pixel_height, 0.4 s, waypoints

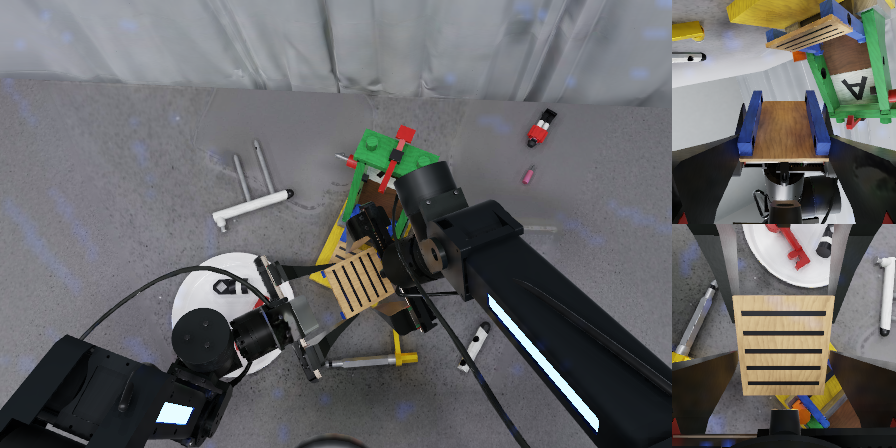R 39 653 132, -46 89 0, -43 -22 88, 82. L 3 640 111, 87 15 47, -43 -22 88, 70. Camera 768, 0 95 31, 100 0 0

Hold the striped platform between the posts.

R375275137500500500501 L339292128500500500459
